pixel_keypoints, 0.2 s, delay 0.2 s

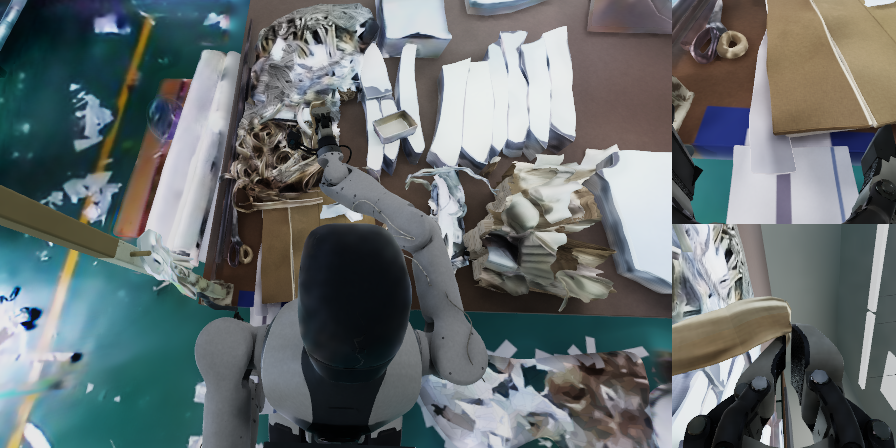R -53 -369 1064, -21 -95 24, 11 -27 -96, 3. L -247 280 1063, 3 -87 48, 100 2 -2, 121. Camera 1166, -1 -33 -94

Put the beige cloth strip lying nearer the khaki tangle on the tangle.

R482389515474345518474341527 L418689500
